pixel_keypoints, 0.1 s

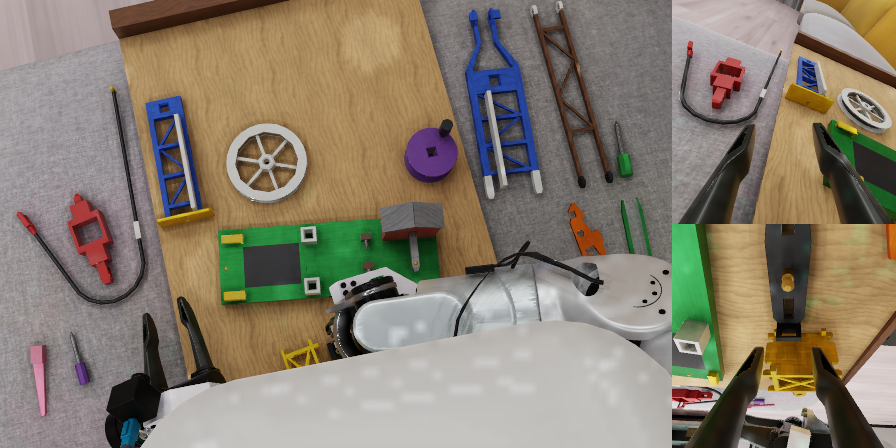R 1 124 716, -32 30 90, 33 93 -19, 31. L -171 93 723, -28 -87 40, 86 -41 -29, 38. Camera 781, 0 -20 -98

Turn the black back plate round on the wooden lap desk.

R547659504494654503509720504
